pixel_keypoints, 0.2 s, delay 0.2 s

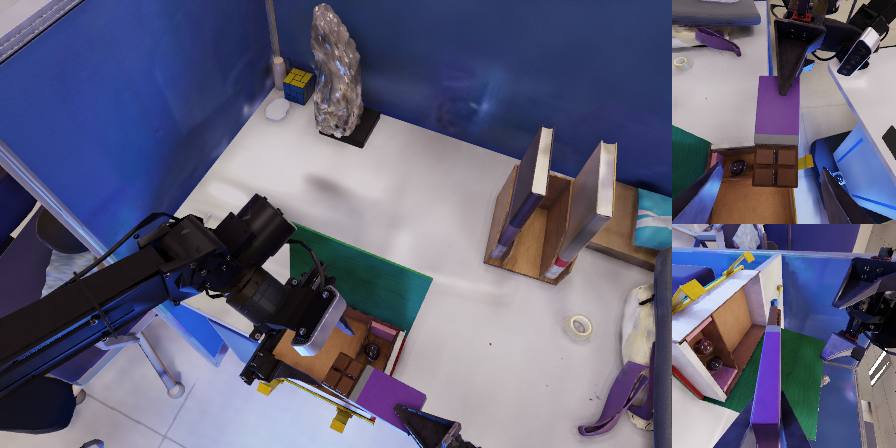R 86 241 544, -69 -43 58, -24 -63 -74, 15. L -8 163 544, 71 65 27, -50 74 -45, 74. Camera 747, 0 -51 -86

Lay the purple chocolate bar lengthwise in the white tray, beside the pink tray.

R652879495568788483566781503 L422607500473744498513644502
